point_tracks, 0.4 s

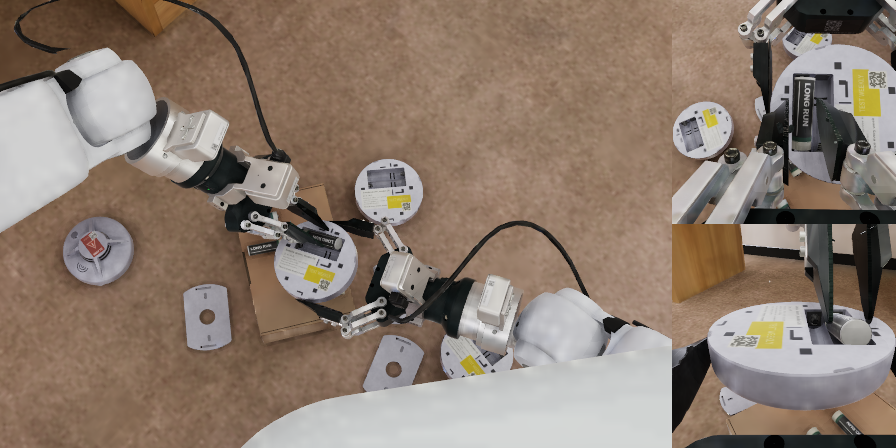R -29 42 1010, -92 -28 28, 36 -89 27, 97. L -21 12 995, 66 45 60, -36 89 -27, 20. Camera 1192, 0 -30 -95
0: (408.2, 291.8, 0.976)
1: (292.6, 306.5, 0.994)
2: (329.3, 215.9, 1.026)
10: (241.9, 185.1, 0.923)
11: (311.6, 250.4, 0.990)
12: (324.4, 218.8, 1.001)

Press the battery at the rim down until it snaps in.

0: (408.2, 291.7, 0.976)
1: (299.2, 290.4, 0.999)
2: (323.0, 231.2, 1.020)
10: (240.3, 185.2, 0.923)
11: (309.9, 250.7, 0.990)
12: (322.6, 219.4, 1.001)
